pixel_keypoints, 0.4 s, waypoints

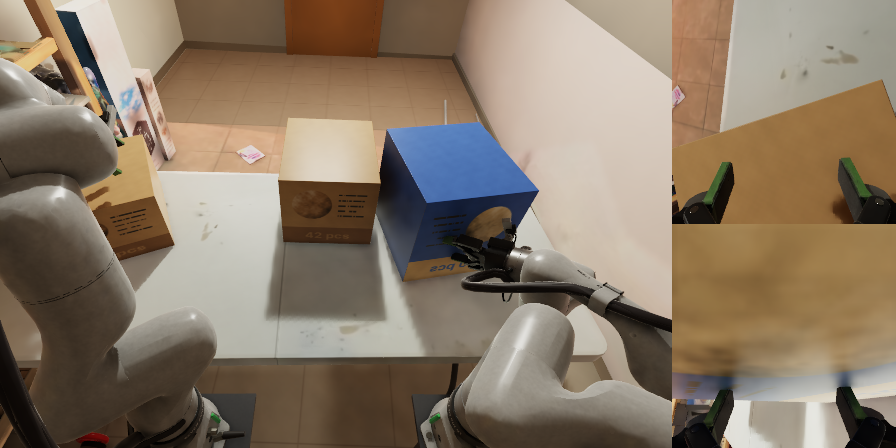R 313 66 1030, -75 -21 63, 46 53 72, 91. L -597 -180 1018, 30 34 89, 16 90 -40, 90. Camera 919, 5 -69 -72

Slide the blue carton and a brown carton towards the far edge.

R650543506603510507612539506 L223371477263431483266383479
